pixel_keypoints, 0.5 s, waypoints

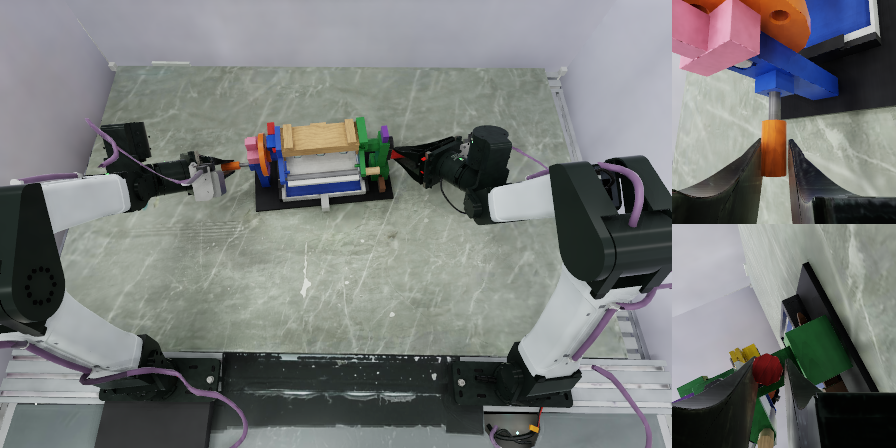R 138 -148 772, -55 -51 66, 9 75 66, 19. L -215 -117 746, 83 -23 51, 9 95 28, 17. Camera 720, 0 -39 -92

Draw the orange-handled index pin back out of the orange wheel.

R608430504565387509565407503 L333429500396426499393403501
